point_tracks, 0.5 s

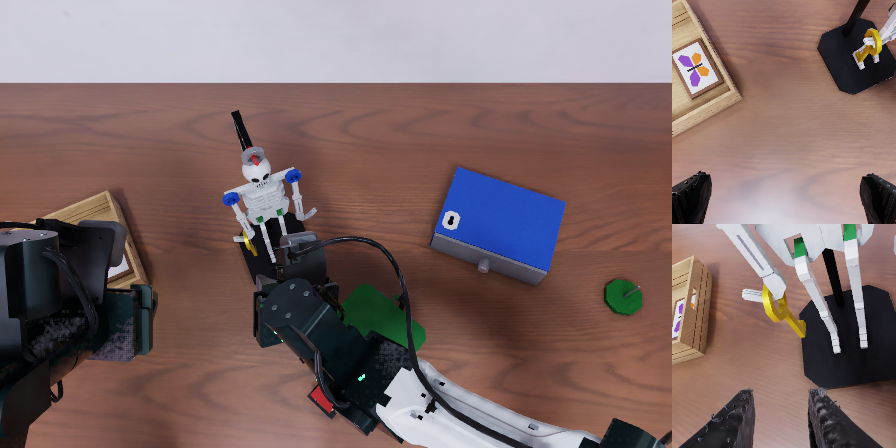R -85 76 701, -49 -38 79, 87 -14 47, 27. L -234 81 577, 4 -15 99, 100 5 -4, 60. Camera 803, -1 -44 -90
0: (312.5, 330.7, 0.606)
1: (254.6, 285.3, 0.690)
2: (288.0, 278.3, 0.712)
10: (59.3, 338.6, 0.458)
11: (157.4, 300.8, 0.575)
12: (85.0, 297.0, 0.578)

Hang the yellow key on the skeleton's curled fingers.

0: (422.6, 339.4, 0.540)
1: (345.9, 323.7, 0.639)
2: (395.6, 293.1, 0.661)
